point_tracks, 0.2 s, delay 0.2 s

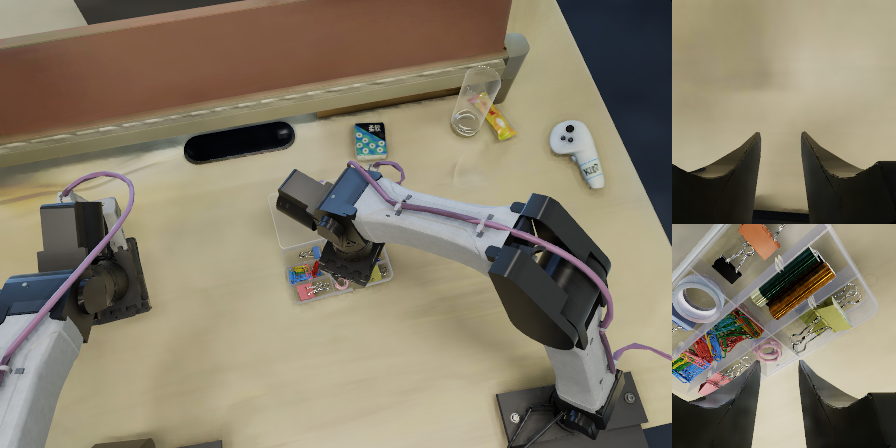R 19 86 865, 9 29 95, 91 37 -20, 29. L -294 110 775, -10 0 99, 97 -24 10, 30. Camera 868, 0 -38 -92
0: (341.4, 260.3, 0.751)
1: (334.0, 271.4, 0.870)
2: (361.6, 283.1, 0.860)
10: (105.2, 314.1, 0.656)
11: (149.3, 296.0, 0.778)
12: (114.5, 304.8, 0.773)

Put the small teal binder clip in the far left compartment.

0: (371.1, 237.8, 0.731)
1: (356.2, 252.4, 0.850)
2: (384.6, 264.3, 0.842)
10: (105.1, 314.1, 0.656)
11: (149.3, 296.1, 0.778)
12: (114.4, 304.9, 0.773)
